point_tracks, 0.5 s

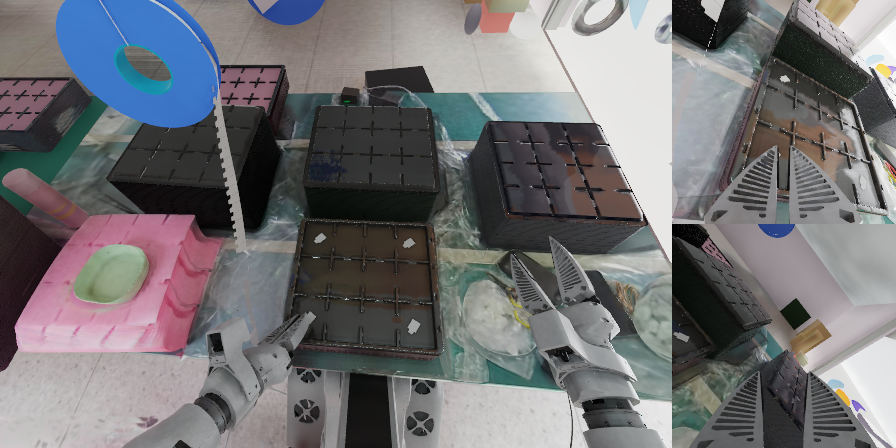R 361 54 537, 9 -73 68, 59 -51 -62, 59. L -76 206 631, 39 -23 89, 84 -30 -45, 13. Camera 780, -5 -52 -85
0: (564.4, 316.4, 0.455)
1: (514.4, 263.3, 0.561)
2: (558.4, 243.8, 0.512)
10: (266.3, 356.0, 0.525)
11: (306.4, 319.5, 0.624)
12: (294.3, 321.8, 0.639)

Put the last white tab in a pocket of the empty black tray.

0: (564.3, 316.5, 0.455)
1: (513.9, 263.5, 0.562)
2: (558.6, 243.7, 0.512)
10: (246.5, 347.5, 0.485)
11: (294.8, 303.5, 0.583)
12: (258.2, 301.3, 0.603)
